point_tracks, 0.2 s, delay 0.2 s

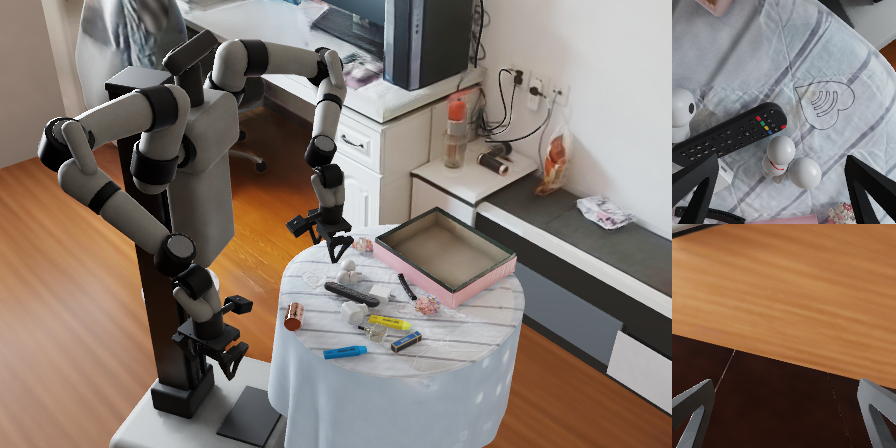R -238 271 1498, -1 82 57, 84 32 -44, 89. L -24 62 1889, -11 84 54, -52 -51 68, 82. Camera 1249, 0 -83 -56
0: (207.4, 317.8, 1.430)
1: (191.0, 353.8, 1.522)
2: (234.6, 376.4, 1.474)
10: (331.3, 207.7, 1.825)
11: (315.3, 238.7, 1.924)
12: (337.0, 261.0, 1.854)

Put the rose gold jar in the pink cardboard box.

0: (207.5, 317.9, 1.430)
1: (191.0, 353.7, 1.522)
2: (234.6, 376.4, 1.474)
10: (322.1, 228.7, 1.786)
11: (309.4, 257.3, 1.891)
12: (318.9, 283.5, 1.811)
